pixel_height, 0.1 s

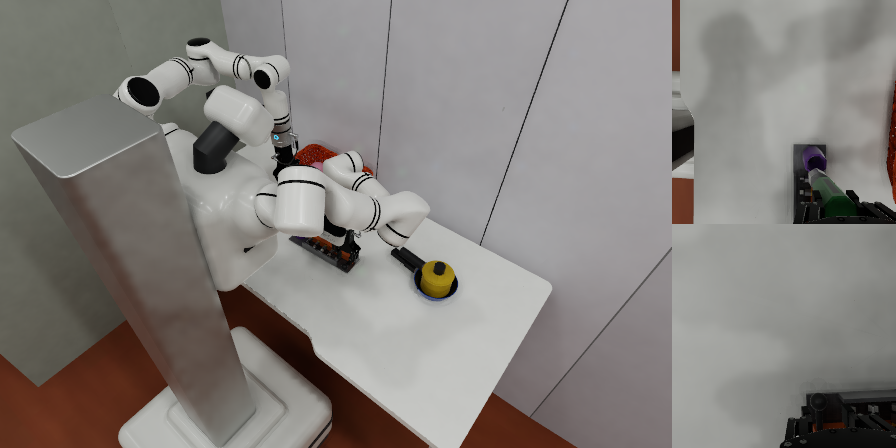R 26 964 805, 0 100 0, -80 0 60, 36. L -133 816 956, 7 100 -6, 59 0 81, 28. Camera 1027, 0 72 70, 100 0 0

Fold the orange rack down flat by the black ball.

R345257063500500500499 L293187205507502507473
